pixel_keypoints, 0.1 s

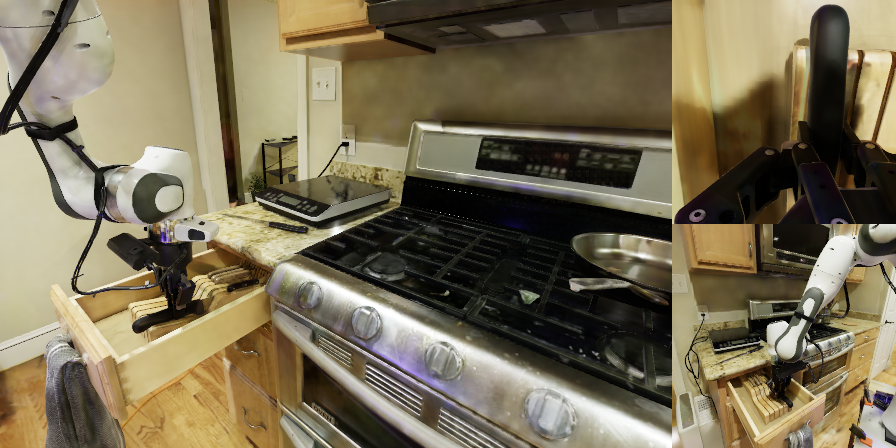R -348 188 708, -9 96 26, -75 -24 61, 24. Camera 320, 2 -94 -34

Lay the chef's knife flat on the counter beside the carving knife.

R340544501343625507339619486
